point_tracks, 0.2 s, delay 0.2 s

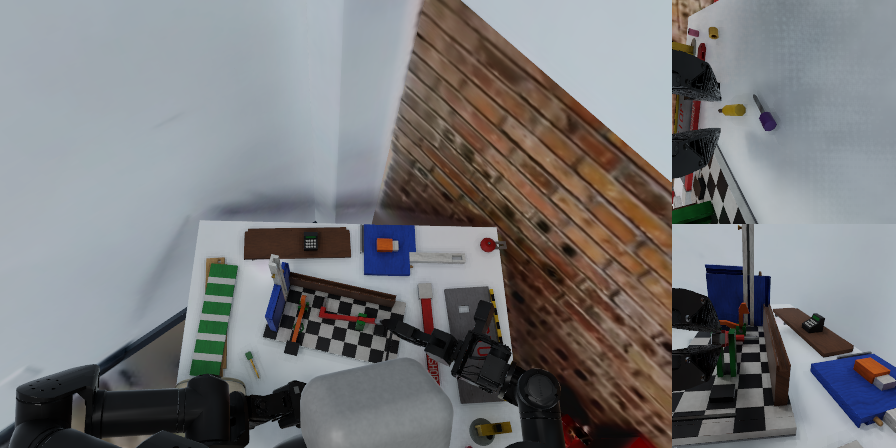R 119 233 1158, -80 -25 54, 39 46 80, 12. L 1 393 1137, 67 13 74, -26 -88 39, 26. Camera 1248, 2 -41 -91
0: (434.4, 344.3, 1.093)
1: (385.2, 322.4, 1.145)
2: (389.4, 326.5, 1.171)
10: (298.3, 403.7, 1.049)
11: (333.6, 386.3, 1.146)
12: (339.0, 407.0, 1.128)

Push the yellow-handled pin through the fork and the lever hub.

0: (434.4, 344.3, 1.094)
1: (386.0, 323.1, 1.150)
2: (388.6, 325.7, 1.166)
10: (302.6, 405.9, 1.056)
11: (337.6, 388.2, 1.153)
12: (343.1, 409.3, 1.134)
